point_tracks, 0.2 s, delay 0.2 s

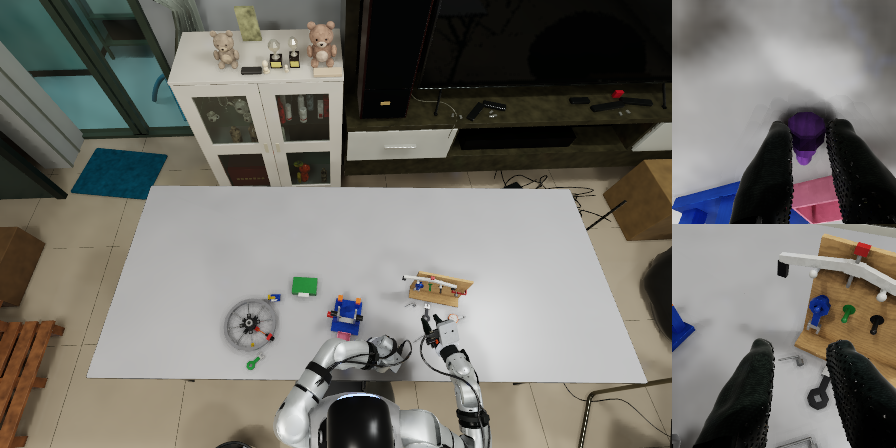R 277 282 1000, -26 -58 77, 96 -26 13, 28. L 107 408 1097, -15 39 91, -58 71 -40, 18. Camera 1169, 0 -49 -87
0: (451.1, 355.4, 0.907)
1: (422.3, 322.0, 0.997)
2: (437.3, 317.2, 1.003)
10: (378.9, 347.9, 0.988)
11: (366.0, 355.3, 1.089)
12: (372.4, 345.1, 1.105)

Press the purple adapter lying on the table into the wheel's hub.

0: (451.1, 355.5, 0.908)
1: (422.2, 322.1, 0.997)
2: (437.4, 317.2, 1.003)
10: (379.0, 346.4, 0.968)
11: (367.6, 351.3, 1.073)
12: (371.0, 345.9, 1.081)
